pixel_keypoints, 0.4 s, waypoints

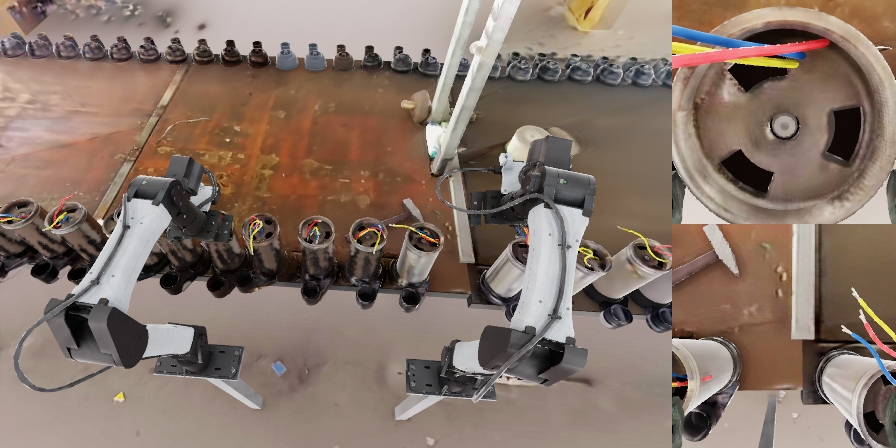R 343 -21 742, 3 11 99, 100 4 -4, 98. L -308 26 837, 3 33 94, 100 6 -6, 98. Camera 903, 0 -57 -82

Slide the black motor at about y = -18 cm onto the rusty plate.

R685472500 L361487551404513546356508544
